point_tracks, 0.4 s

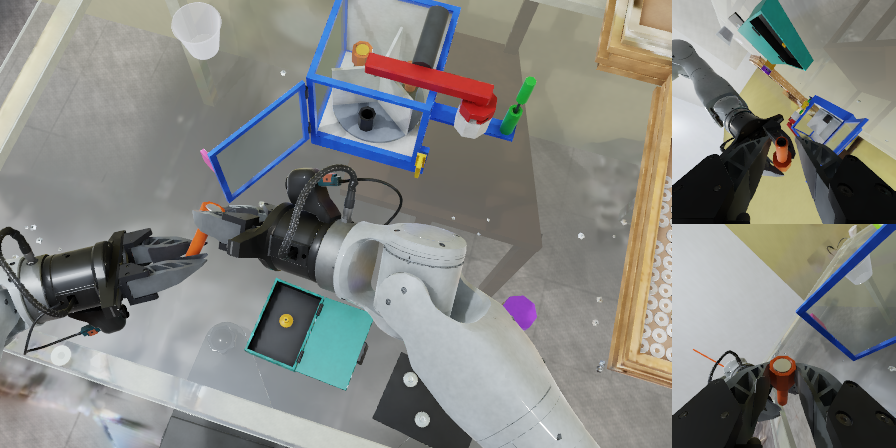R -141 -6 725, -87 -26 42, 47 -15 87, 26. L -163 32 746, 97 -23 10, -21 -52 83, 29. Camera 834, 0 -34 -94
0: (301.2, 248.6, 0.675)
1: (197.4, 221.6, 0.705)
2: (223.4, 215.8, 0.745)
10: (90.2, 276.5, 0.734)
11: (194.2, 240.3, 0.766)
12: (195.3, 263.7, 0.726)

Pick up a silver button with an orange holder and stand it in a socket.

0: (327.4, 242.0, 0.678)
1: (230.8, 212.6, 0.720)
2: (241.5, 210.2, 0.738)
10: (90.0, 276.3, 0.734)
11: (194.0, 239.7, 0.767)
12: (195.2, 263.9, 0.725)
